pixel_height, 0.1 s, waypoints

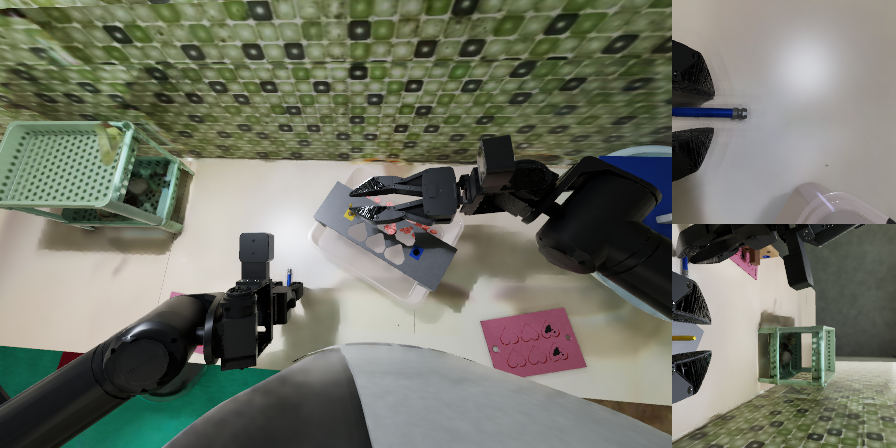R 8 430 156, -97 25 5, 5 0 100, 23. L -151 593 15, 0 96 26, 100 0 -2, 27. Camera 607, -6 96 26, 100 6 0

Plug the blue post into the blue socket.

R356202177499500499501 L288285012500500500499
